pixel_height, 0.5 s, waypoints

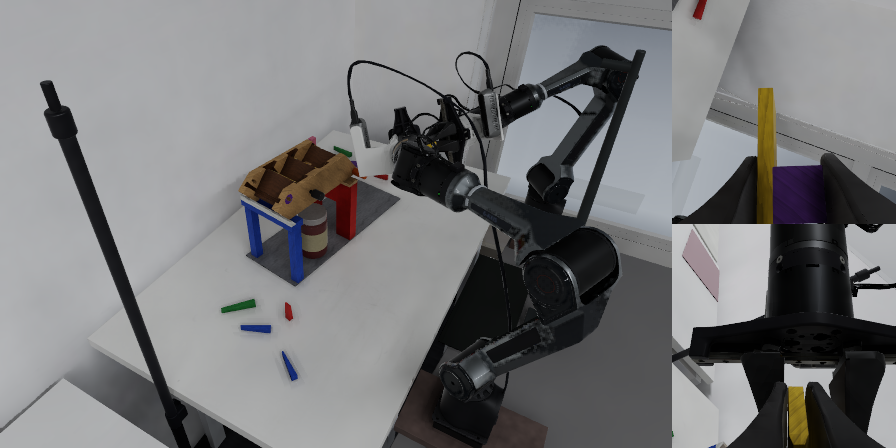R 169 438 771, -73 -7 -68, -23 -91 34, 7. L 133 446 795, 9 34 94, -23 -91 35, 26. Camera 775, 0 63 78, 100 0 0

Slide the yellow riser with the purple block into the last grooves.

R426144338500501500512 L406141332501499501474
